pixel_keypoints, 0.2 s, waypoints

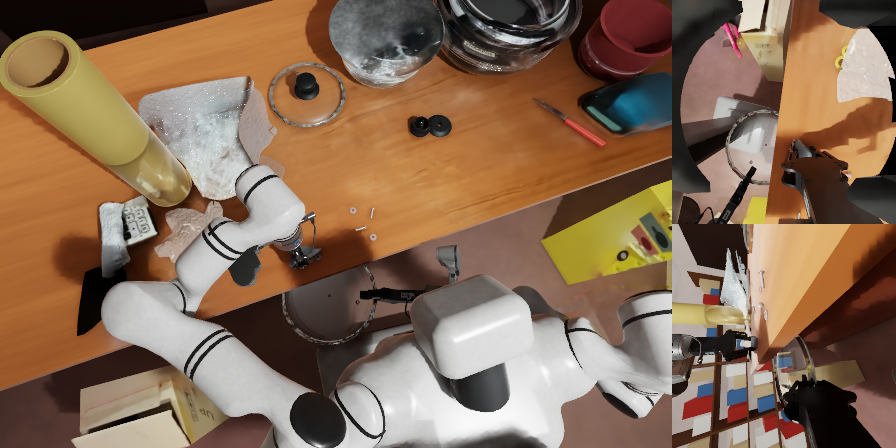R 66 163 866, -92 4 39, 38 31 87, 8. L -83 64 801, 3 30 95, -47 -84 28, 30. Camera 801, 0 -30 -95

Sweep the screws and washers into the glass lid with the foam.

R581609500528605504530607496 L460547490464555489470580492
